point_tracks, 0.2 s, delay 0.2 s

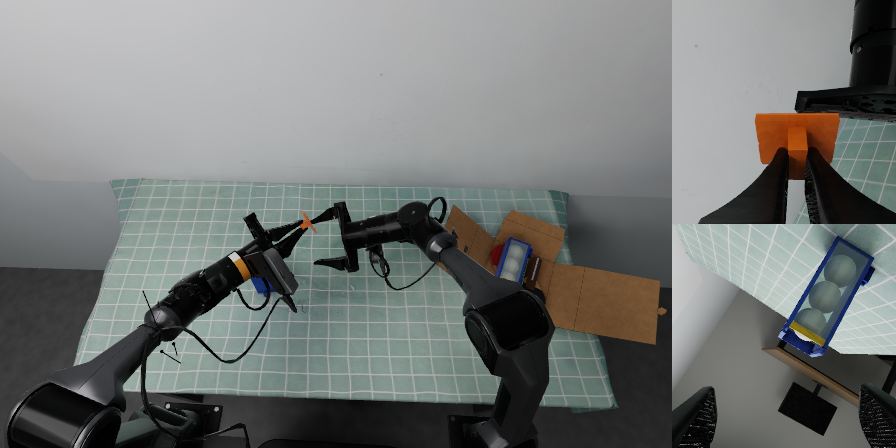R -41 39 806, -90 17 41, 20 98 3, 78. L -72 7 733, 74 -54 41, 48 84 24, 9. Camera 911, 0 -50 -87
0: (369.3, 232.9, 0.757)
1: (312.1, 219.6, 0.805)
2: (321.6, 264.5, 0.808)
10: (247.2, 263.5, 0.684)
11: (302.5, 234.0, 0.737)
12: (294.8, 221.2, 0.730)

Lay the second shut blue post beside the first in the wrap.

0: (350.3, 239.2, 0.799)
1: (299.0, 230.8, 0.858)
2: (306.5, 273.6, 0.839)
10: (246.6, 265.2, 0.679)
11: (297.8, 230.8, 0.737)
12: (291.3, 222.8, 0.736)
